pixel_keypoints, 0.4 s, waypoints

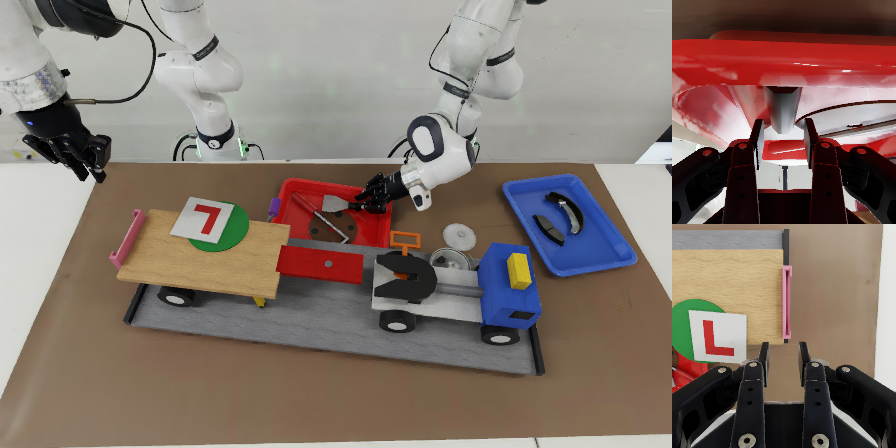R -435 -89 687, -4 58 81, -99 -11 3, 28. L 66 -62 1129, -77 32 55, -9 80 -59, 35. Camera 907, 3 -58 -81

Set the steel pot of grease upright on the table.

R220345500268428500245423500 L576425439543467454542440456
